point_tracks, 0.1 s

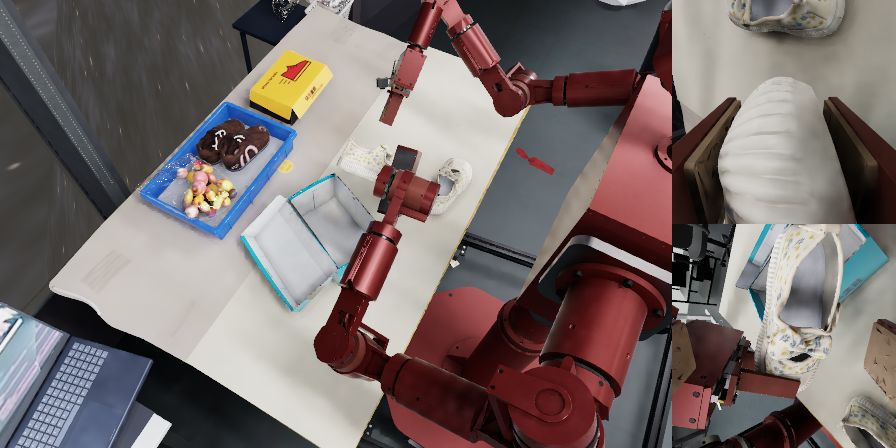R 113 -233 1080, -37 90 22, 2 -23 97, 74. L 161 -96 1115, 28 -9 96, -28 94 17, 32. Camera 1062, -1 -53 -85
0: (408.9, 64.9, 1.054)
1: (388.9, 118.5, 1.034)
2: (385.5, 117.7, 1.126)
10: (398.9, 181.7, 1.000)
11: (403.4, 192.6, 1.120)
12: (410.5, 170.5, 1.111)

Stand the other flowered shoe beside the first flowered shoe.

0: (408.9, 65.0, 1.054)
1: (388.9, 118.7, 1.035)
2: (385.5, 117.8, 1.126)
10: (406.8, 187.6, 0.986)
11: (414.9, 185.2, 1.101)
12: (418.4, 177.0, 1.095)
